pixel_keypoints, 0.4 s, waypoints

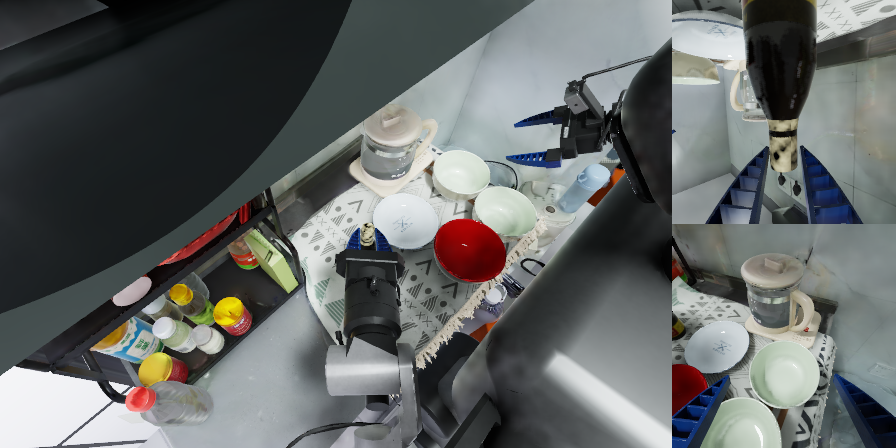R 403 -182 752, -76 -1 65, 40 -79 46, 102. L 63 17 674, 3 -66 75, -100 -2 2, 31. Camera 771, 0 -51 -86

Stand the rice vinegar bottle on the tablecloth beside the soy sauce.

L530607468509531470542531473
